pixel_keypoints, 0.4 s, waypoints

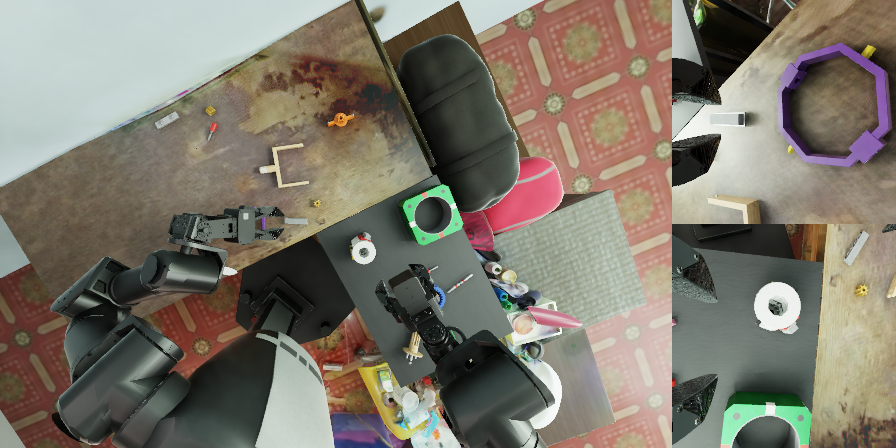R 149 124 693, -12 -35 93, 86 -51 -8, 71. L -153 -5 769, 53 -6 84, 4 -99 -10, 29. Camera 819, 0 11 -99

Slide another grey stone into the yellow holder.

R577618499544588499575561499 L410503488444482492444513493
